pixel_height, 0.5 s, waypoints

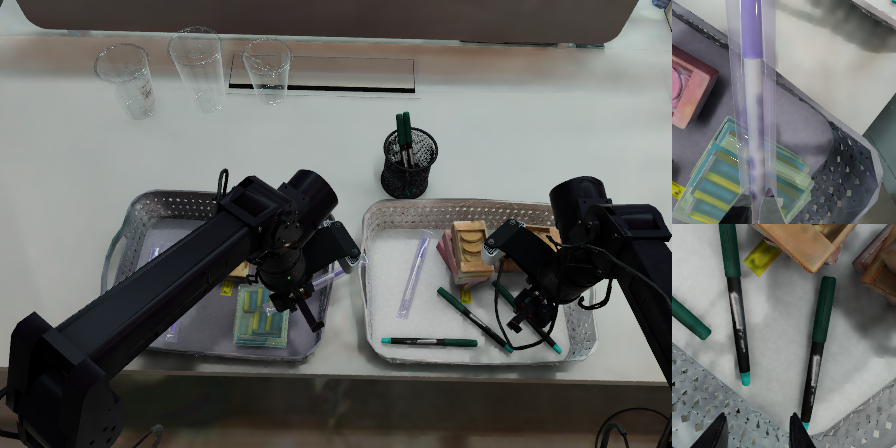R 279 765 301, -13 99 5, 74 6 67, 29. L -54 762 312, 8 100 4, 49 0 -87, 8. Camera 870, 1 87 49, 100 -1 0

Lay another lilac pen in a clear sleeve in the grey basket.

R455274104498598507501 L211291106497424501493
